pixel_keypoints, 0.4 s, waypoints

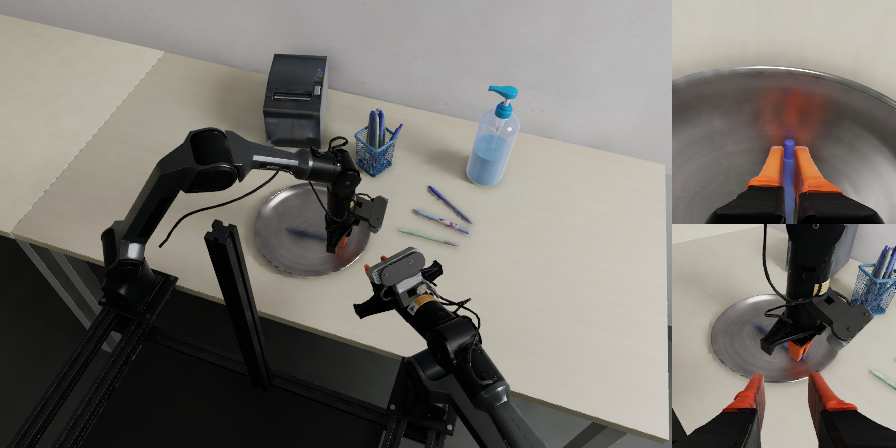R 75 77 984, -43 -43 79, 87 -43 24, 29. L 10 32 1231, -1 60 80, -25 77 -58, 7. Camera 1019, 0 -60 -80

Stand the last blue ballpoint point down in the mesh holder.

R579621500529575499555555500 L504455474503513478505503475
